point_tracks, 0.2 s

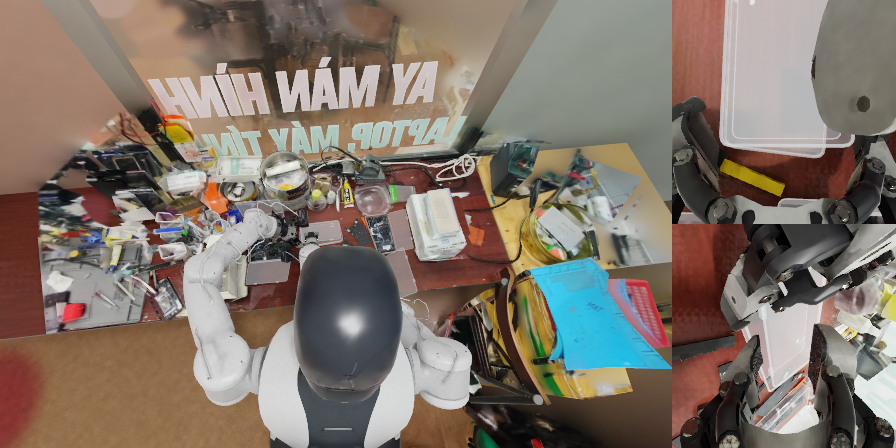R -98 62 1263, -8 -27 96, -9 -96 -28, 41. L -127 46 1309, 71 19 68, 15 90 -41, 111. Camera 1237, 1 -41 -91
0: (312.3, 249.6, 1.148)
1: (312.9, 246.3, 1.271)
2: (311.2, 232.2, 1.254)
10: (282.5, 230.1, 1.227)
11: (307.8, 249.5, 1.282)
12: (304.3, 221.1, 1.335)

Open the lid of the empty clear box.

0: (312.3, 249.7, 1.148)
1: (312.9, 246.3, 1.271)
2: (311.4, 232.4, 1.255)
10: (282.5, 229.9, 1.227)
11: (307.6, 248.0, 1.284)
12: (304.4, 222.2, 1.333)
